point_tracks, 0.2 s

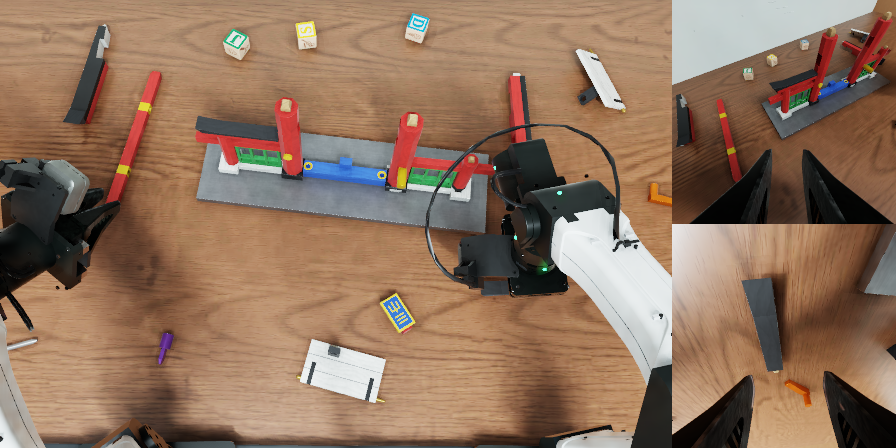R 259 57 845, 20 26 94, -5 -96 28, 52. L -264 -23 710, 51 -49 71, 80 57 -19, 26. Camera 885, 1 -33 -94
0: (537.7, 246.1, 0.731)
1: (532.4, 293.2, 0.835)
2: (525.4, 240.4, 0.855)
10: (8.7, 260.0, 0.625)
11: (117.2, 215.5, 0.706)
12: (87.8, 192.6, 0.714)

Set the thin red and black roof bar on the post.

0: (535.0, 254.4, 0.741)
1: (534.5, 304.1, 0.840)
2: (526.0, 251.2, 0.864)
10: (8.6, 260.1, 0.625)
11: (117.3, 215.6, 0.706)
12: (87.6, 192.5, 0.714)
